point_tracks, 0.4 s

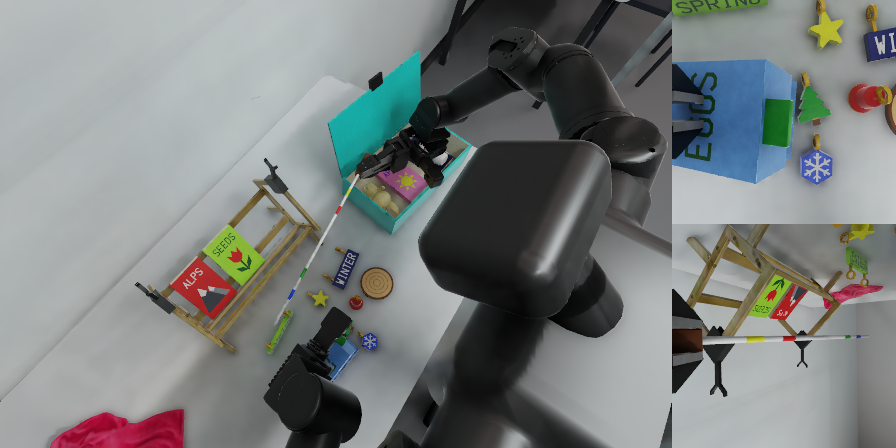R 71 -139 946, -88 43 -21, 0 -44 -90, 18. L -41 315 826, 11 29 95, 81 53 -25, 13. Camera 989, 0 -44 -90
0: (402.9, 151.9, 0.971)
1: (363.2, 174.2, 0.963)
2: (364.2, 165.8, 0.929)
10: (307.8, 368.6, 0.712)
11: (323.4, 368.8, 0.822)
12: (311.7, 359.5, 0.830)

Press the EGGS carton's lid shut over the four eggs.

0: (402.9, 151.8, 0.971)
1: (363.4, 172.2, 0.955)
2: (363.9, 167.8, 0.937)
10: (309.3, 367.6, 0.695)
11: (329.2, 366.0, 0.805)
12: (313.8, 353.6, 0.816)
